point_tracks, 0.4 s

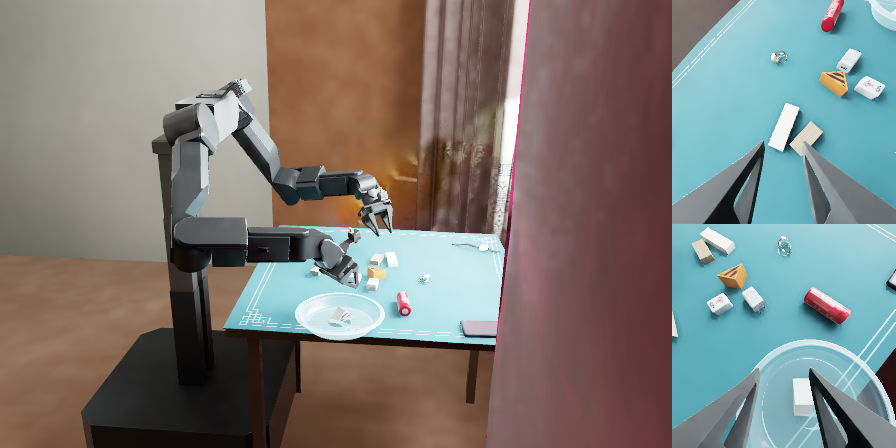R 33 151 1700, 47 62 63, 62 28 -74, 55. L 155 24 2044, 35 89 -28, -90 25 -35, 43. Camera 816, 0 -94 -34
0: (327.0, 254.0, 1.625)
1: (339.7, 275.7, 1.728)
2: (357.5, 285.3, 1.672)
10: (370.3, 198.5, 2.077)
11: (375.3, 233.8, 2.033)
12: (392.4, 228.9, 2.055)

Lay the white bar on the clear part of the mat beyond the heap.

0: (327.5, 252.4, 1.626)
1: (340.1, 274.0, 1.729)
2: (358.4, 283.4, 1.673)
10: (384.4, 205.1, 2.049)
11: (380.2, 242.2, 2.017)
12: (399.6, 240.1, 2.027)
